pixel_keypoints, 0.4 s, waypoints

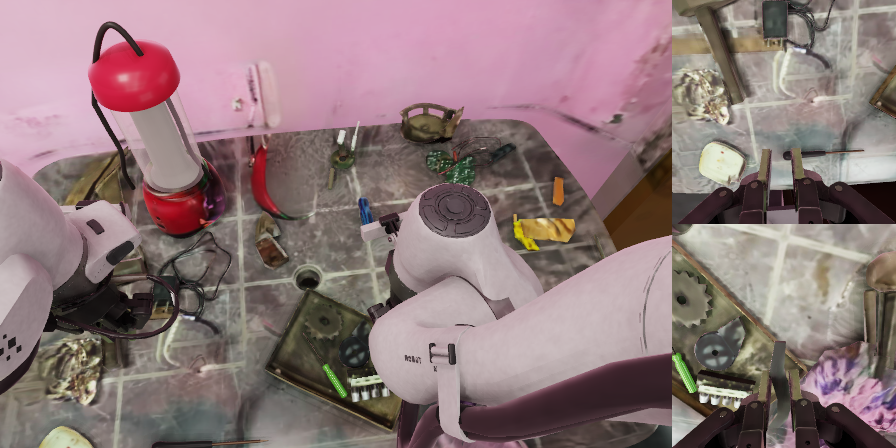R 108 146 798, -2 47 88, 92 -33 20, 20. L -284 140 676, 0 50 87, 100 -6 4, 22. Camera 850, 0 -51 -86

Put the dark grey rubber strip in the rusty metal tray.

R563634533547672531558665527 L247607500300657500272660500
